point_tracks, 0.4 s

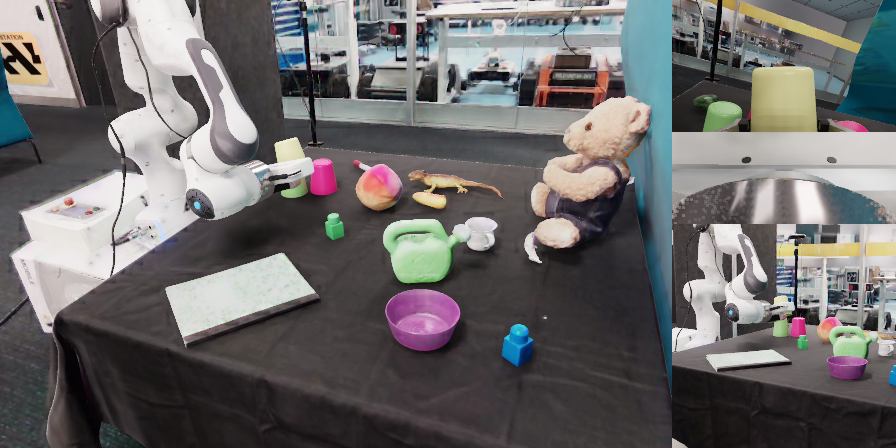R -106 -138 1149, 55 -36 76, 79 -6 -60, 71. Camera 538, -7 -88 -46
0: (257.1, 180.8, 1.058)
1: (277.2, 168.4, 1.176)
2: (305.5, 163.3, 1.121)

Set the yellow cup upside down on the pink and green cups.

0: (277.1, 169.6, 1.092)
1: (282.1, 157.4, 1.212)
2: (313.7, 153.4, 1.180)
